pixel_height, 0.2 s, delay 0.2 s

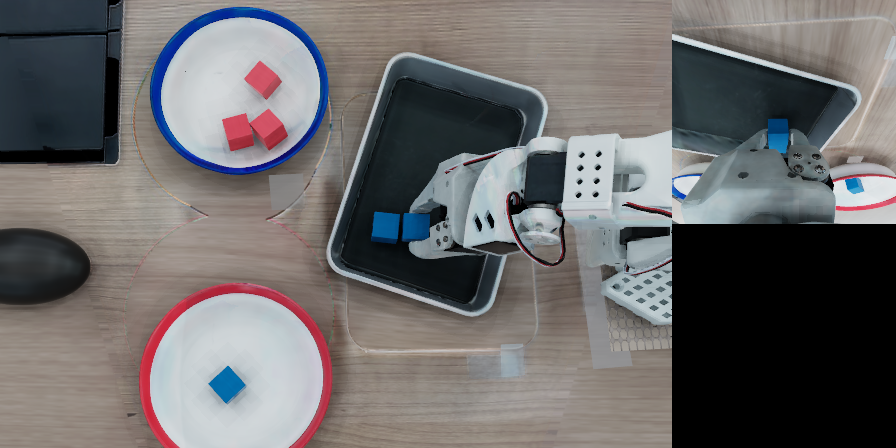R 65 638 132, -40 92 4, -3 3 -100, 19. Camera 666, 0 98 21, 100 0 0

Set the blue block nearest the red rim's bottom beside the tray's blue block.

R413234024500500501487
